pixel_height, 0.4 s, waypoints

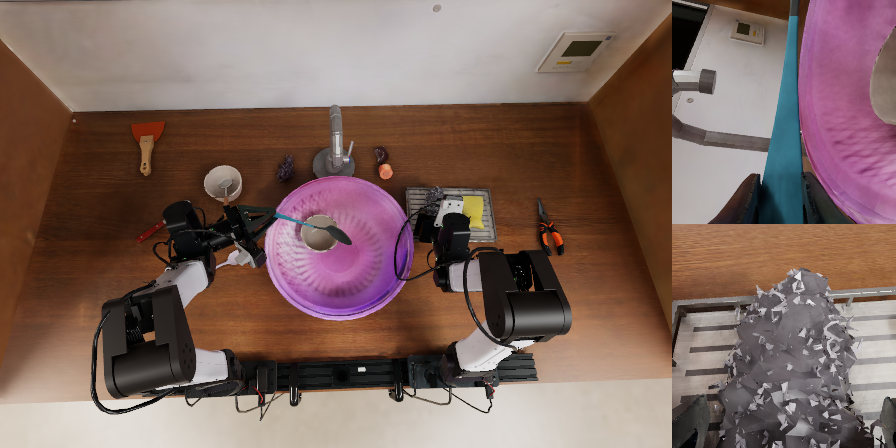R 277 877 366, 8 55 83, 100 0 -9, 77. L -135 746 305, 88 12 46, 1 97 -26, 20. Camera 915, 1 93 36, 100 -1 0

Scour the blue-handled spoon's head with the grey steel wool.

R436214033499500500492 L271215169500501500488
